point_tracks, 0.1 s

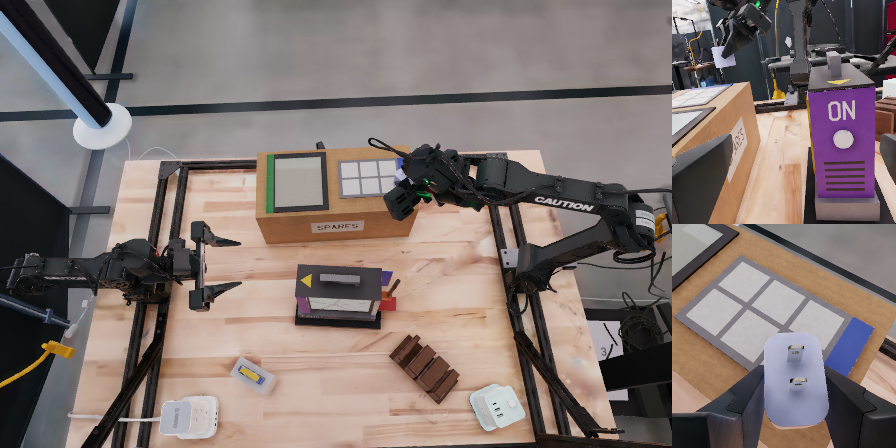R 150 -94 915, -44 -20 88, 78 -57 26, 27. L -213 84 888, 100 -8 2, 8 95 -30, 80. Camera 1034, -1 -41 -91
0: (440.5, 187.9, 0.809)
1: (396.4, 187.1, 0.908)
2: (412.2, 175.5, 0.921)
10: (179.0, 268.1, 0.886)
11: (235.9, 286.9, 0.873)
12: (235.5, 240.9, 0.903)

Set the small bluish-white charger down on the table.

0: (445.7, 191.6, 0.806)
1: (404.4, 188.3, 0.908)
2: (410.8, 183.0, 0.913)
